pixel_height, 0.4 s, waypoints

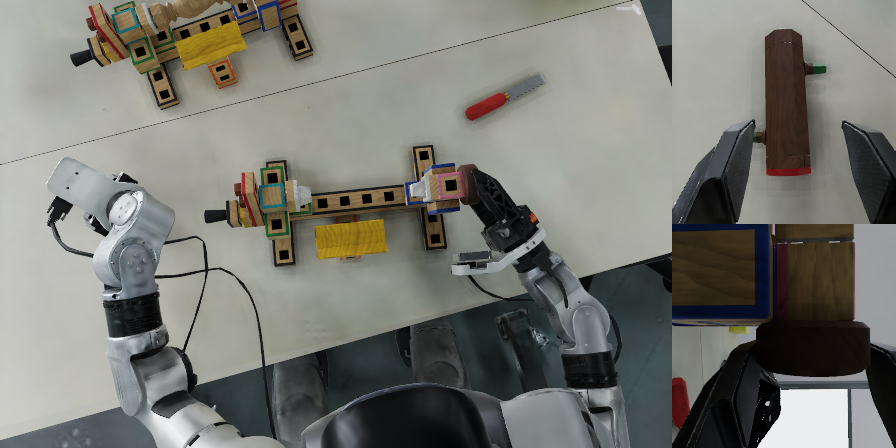R 175 697 177, -59 -12 80, 2 -99 -14, 51. L -328 760 170, -61 73 32, 48 1 88, 50. Camera 834, 0 99 17, 100 0 0

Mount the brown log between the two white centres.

R473180137500500500458 L097202055504494501501
